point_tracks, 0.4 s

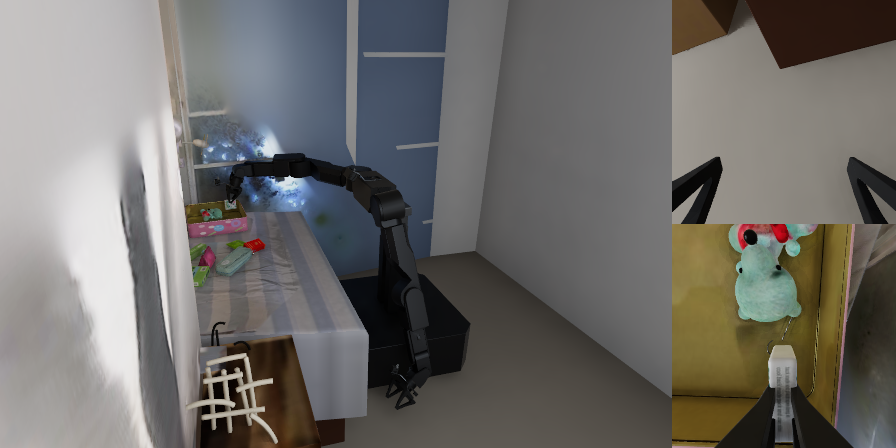R -559 -119 2235, -31 93 22, -40 -33 85, 9. L 230 711 1702, -71 68 -15, -24 -4 97, 99. Base. Camera 796, 0 -93 -37
0: (236.1, 179.9, 2.209)
1: (230.8, 202.2, 2.222)
2: (229.7, 200.6, 2.247)
10: (413.6, 378.7, 1.720)
11: (387.9, 394.4, 1.760)
12: (398.9, 407.5, 1.645)
base: (0.000, 0.000, 0.000)

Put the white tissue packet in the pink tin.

0: (236.6, 183.0, 2.217)
1: (230.9, 205.0, 2.234)
2: (230.2, 203.8, 2.251)
10: (413.7, 378.6, 1.720)
11: (387.9, 394.4, 1.760)
12: (398.9, 407.5, 1.645)
